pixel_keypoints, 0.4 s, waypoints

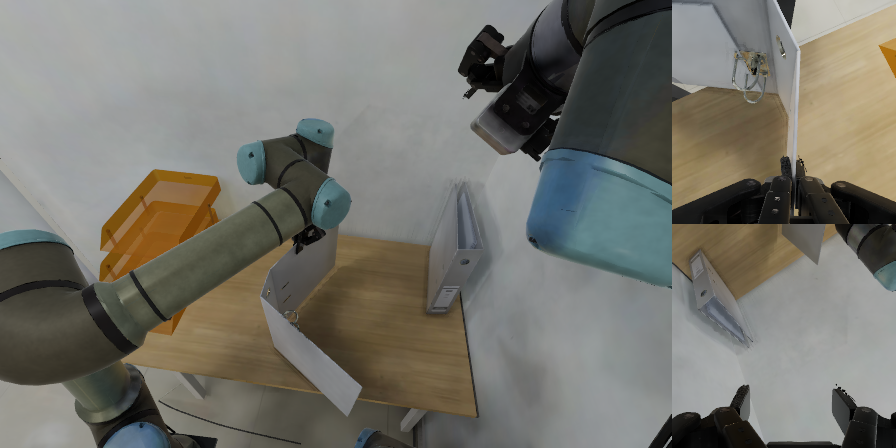R 201 -145 407, 11 -7 99, -76 -65 4, 69. L -95 58 822, -19 77 60, -82 -46 34, 4. Camera 986, 4 -69 -73

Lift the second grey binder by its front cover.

R710271500686360500633296499 L464474518456529511461533514
